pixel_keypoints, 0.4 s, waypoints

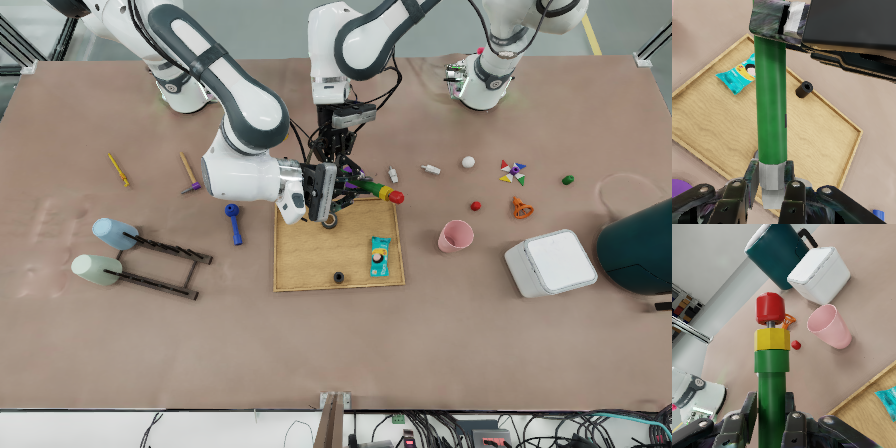R 69 -91 744, 87 -2 49, -19 91 36, 24. L -4 -141 819, 3 84 53, -75 38 -55, 21. Camera 933, -2 -34 -94

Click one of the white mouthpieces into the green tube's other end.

R484439501529436507528449496 L500350489499423497504419483
